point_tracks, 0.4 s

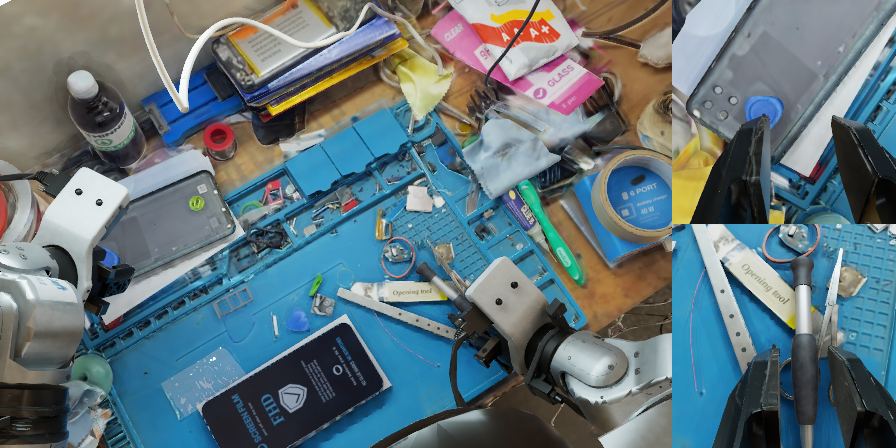R 129 83 691, -50 -23 84, 69 -69 22, 26. L -214 40 667, 16 -4 99, 89 44 -13, 34. Camera 697, 0 -31 -95
0: (560.3, 356.3, 0.590)
1: (451.9, 325.5, 0.686)
2: (482.3, 292.1, 0.696)
10: (37.6, 280.2, 0.549)
11: (135.1, 278.6, 0.664)
12: (87.5, 253.2, 0.671)

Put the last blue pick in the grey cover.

0: (559.5, 355.8, 0.591)
1: (459.9, 314.8, 0.689)
2: (473.1, 300.4, 0.693)
10: (122.1, 277.4, 0.550)
11: (202.9, 308.1, 0.659)
12: (177.2, 260.9, 0.671)
